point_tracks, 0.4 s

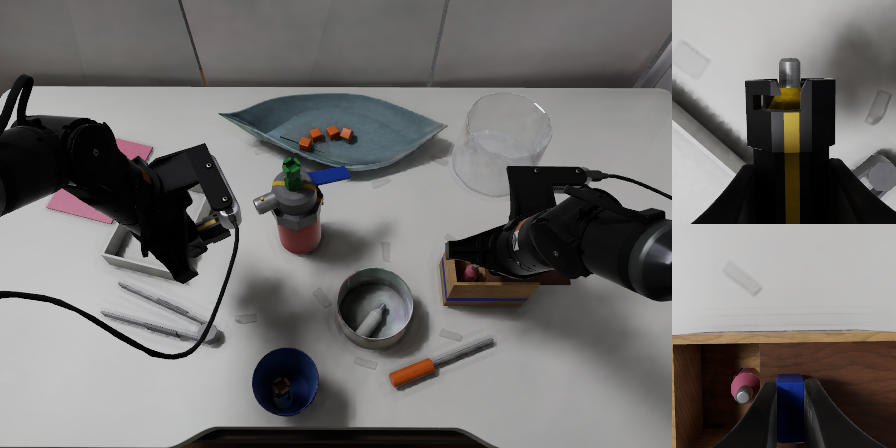R 209 40 671, 0 16 99, 100 0 0, 12. L -178 17 646, 22 36 91, 48 77 -42, 28. Camera 706, 0 -48 -88
0: (535.2, 243.9, 0.553)
1: (487.5, 255.8, 0.671)
2: (512.5, 255.8, 0.671)
10: (135.1, 198.5, 0.537)
11: (198.1, 253.3, 0.636)
12: (184.0, 222.7, 0.656)

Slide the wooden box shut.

0: (496.8, 244.2, 0.554)
1: (459.7, 257.1, 0.673)
2: (476.6, 257.2, 0.673)
10: (135.3, 198.7, 0.537)
11: (196.8, 250.0, 0.638)
12: (185.7, 226.1, 0.654)
